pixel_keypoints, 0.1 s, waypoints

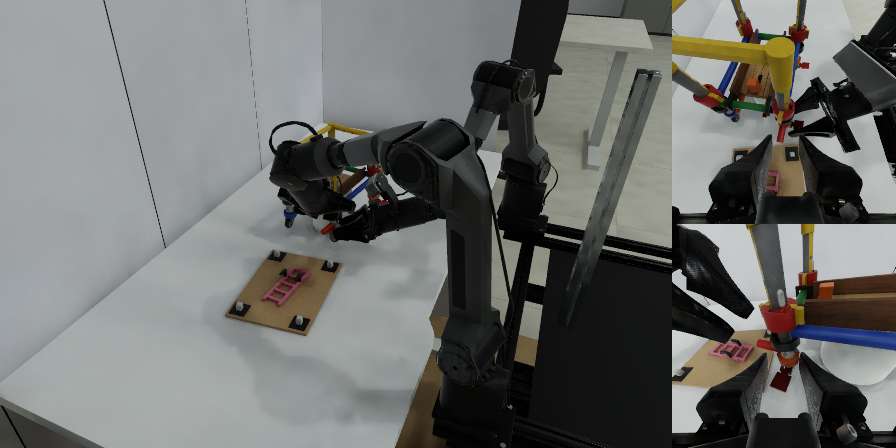R 11 10 1050, -93 23 28, 18 -38 91, 40. L -20 -20 986, 23 33 91, 93 20 -31, 34. Camera 643, 0 -84 -55

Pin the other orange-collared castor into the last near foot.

R577483500519511505523496499 L482434478509469487478463483
